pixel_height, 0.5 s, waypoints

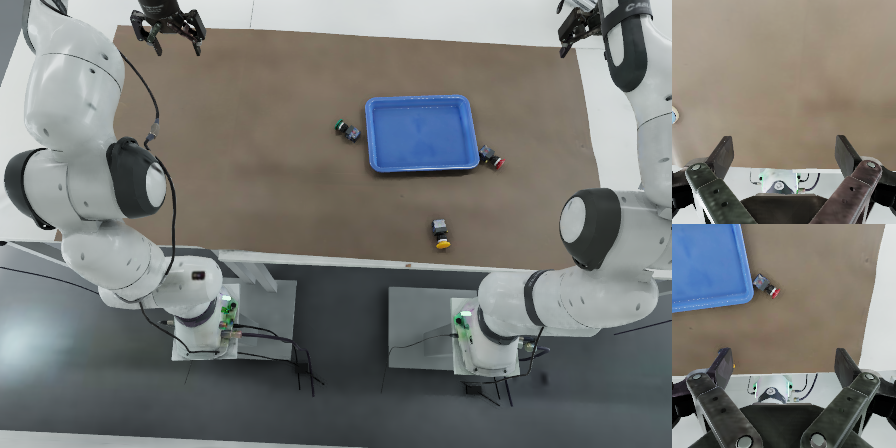R 529 695 618, 1 100 -7, 100 -2 -8, 88. L -363 787 698, 2 99 -15, 100 -2 0, 88. Camera 1127, 1 94 33, 100 -1 0

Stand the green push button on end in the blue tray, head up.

L213065301496491496500
